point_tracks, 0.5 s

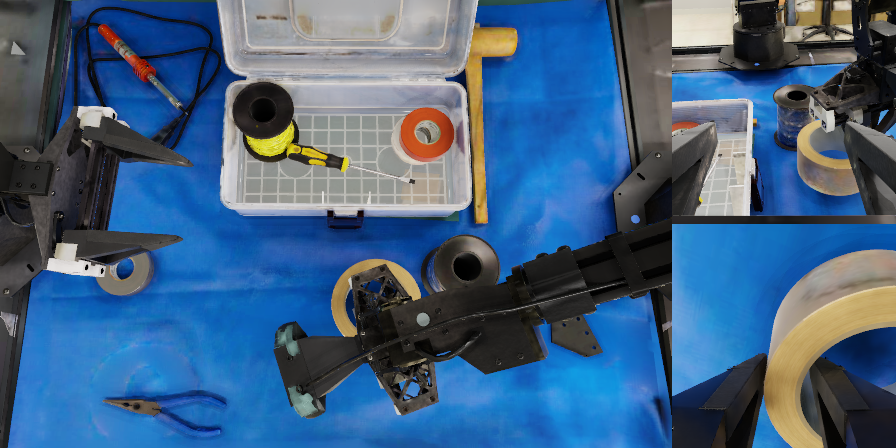R 64 142 604, 2 25 97, -33 -91 25, 21. L -150 -23 455, 100 8 1, -8 98 -20, 63. Camera 678, 0 -21 -98
0: (397.2, 336.3, 0.488)
1: (393.9, 355.5, 0.599)
2: (381.9, 323.4, 0.609)
10: (44.1, 188.9, 0.455)
11: (167.3, 243.2, 0.447)
12: (180.0, 156.9, 0.464)

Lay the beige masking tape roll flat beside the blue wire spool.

0: (395.7, 338.0, 0.501)
1: (390.7, 348.5, 0.615)
2: (385.0, 333.0, 0.620)
10: (44.3, 189.0, 0.455)
11: (167.4, 243.4, 0.447)
12: (180.2, 156.7, 0.464)
